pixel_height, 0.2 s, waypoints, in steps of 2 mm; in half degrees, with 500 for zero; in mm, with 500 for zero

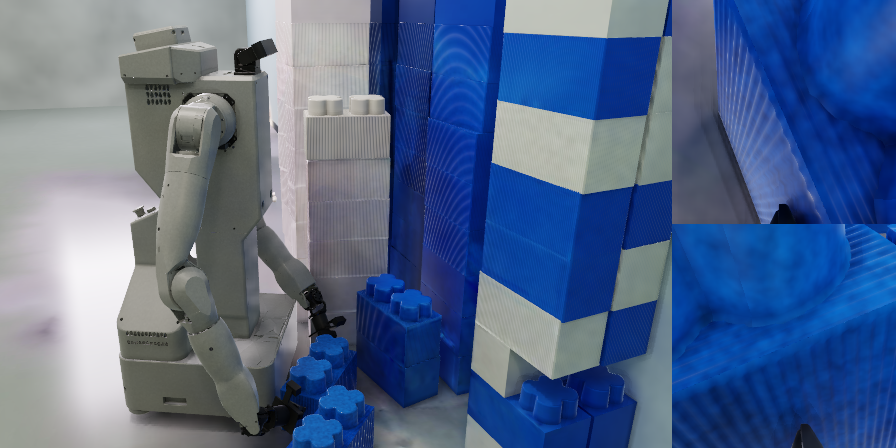R -102 1158 1504, 60 37 71, 72 14 -68, 0. L -9 1151 1811, 38 71 -59, -70 -20 -69, 0. Camera 1268, 0 34 94, 100 0 0

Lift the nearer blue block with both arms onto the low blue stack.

R303409055499499501500 L333355058500502499500
